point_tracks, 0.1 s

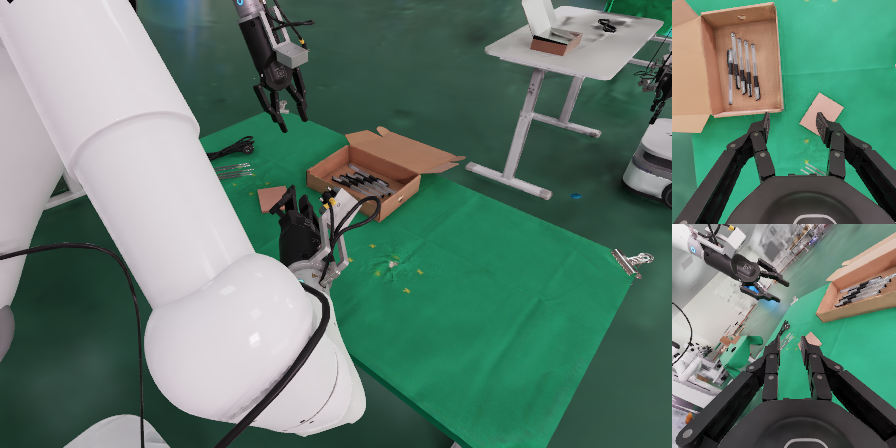R -73 -53 810, -13 -55 82, 70 54 47, 26. L -99 -238 1030, 31 83 45, -69 53 -49, 60. Camera 663, 0 -77 -63
0: (300.9, 232.3, 0.711)
1: (287.7, 188.6, 0.799)
2: (306.0, 202.6, 0.821)
10: (275.1, 73.5, 0.975)
11: (281.5, 130.7, 1.010)
12: (306.4, 116.8, 1.049)

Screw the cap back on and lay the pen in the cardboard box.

done
